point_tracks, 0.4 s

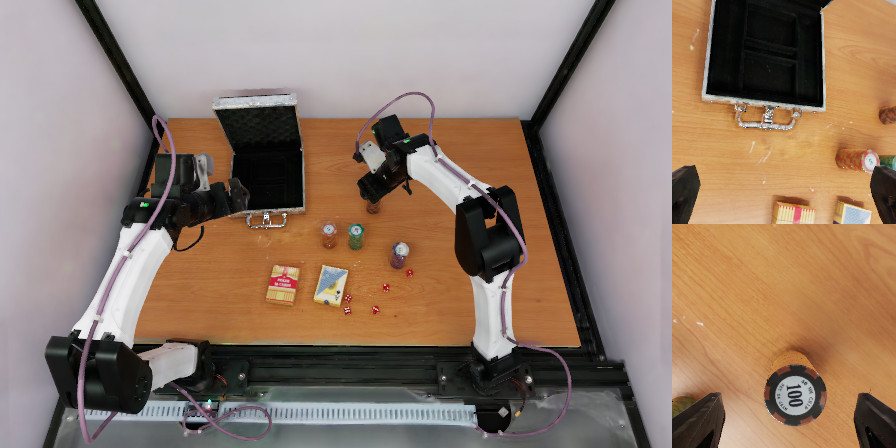R 97 -92 1055, -25 22 94, 75 -58 33, 66. L -235 -51 897, 26 -15 95, 92 -26 -30, 89. Camera 965, -2 -51 -86
0: (392.3, 171.5, 0.942)
1: (362.0, 197.0, 1.041)
2: (386.6, 178.3, 1.070)
10: (193.5, 206.8, 0.783)
11: (248.1, 193.1, 0.881)
12: (205.4, 207.3, 0.913)

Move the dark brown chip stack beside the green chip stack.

0: (392.4, 172.7, 0.946)
1: (363.0, 198.4, 1.046)
2: (388.1, 180.1, 1.074)
10: (193.4, 206.7, 0.783)
11: (248.1, 193.0, 0.881)
12: (205.4, 207.3, 0.913)
